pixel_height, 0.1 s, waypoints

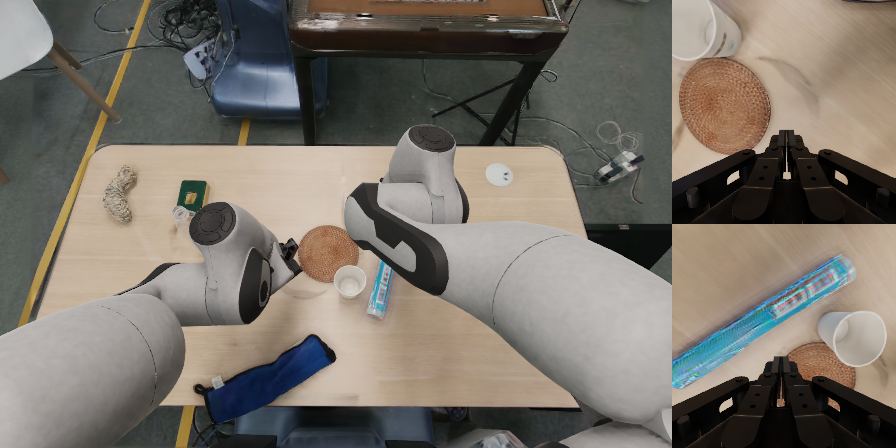R 102 758 299, -12 99 -10, -72 -15 -68, 1. L -122 782 240, 15 98 11, -79 19 -59, 1. Camera 891, 0 91 40, 100 0 0

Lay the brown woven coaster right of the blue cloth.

R368227096497513503499 L292262078501511498499
